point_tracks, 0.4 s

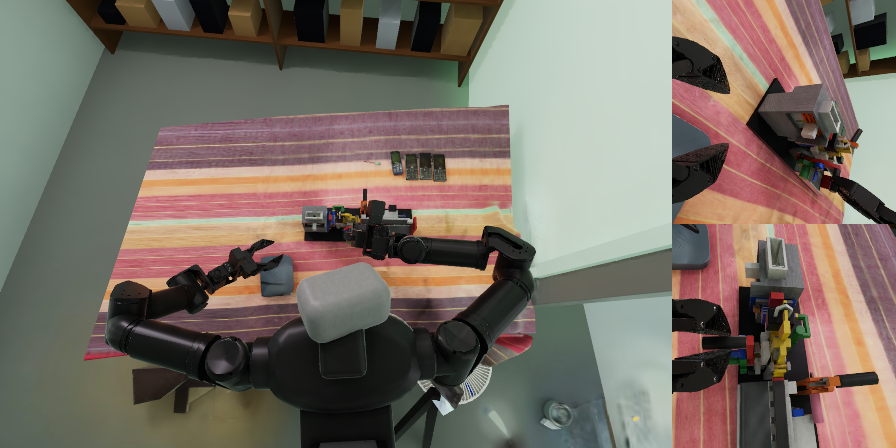R 51 42 1184, -30 -6 95, 94 12 31, 15. L -222 95 1232, 71 -36 61, 60 76 -25, 57. Camera 1286, -2 -30 -96
0: (362.6, 239.0, 1.070)
1: (345.6, 234.9, 1.179)
2: (354.6, 236.0, 1.190)
10: (249.9, 262.6, 1.159)
11: (283.1, 257.0, 1.222)
12: (271.9, 241.2, 1.242)

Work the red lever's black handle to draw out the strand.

0: (366.9, 239.0, 1.071)
1: (351.6, 235.2, 1.182)
2: (356.7, 235.8, 1.188)
10: (249.9, 262.6, 1.159)
11: (283.2, 257.1, 1.222)
12: (271.8, 241.0, 1.242)
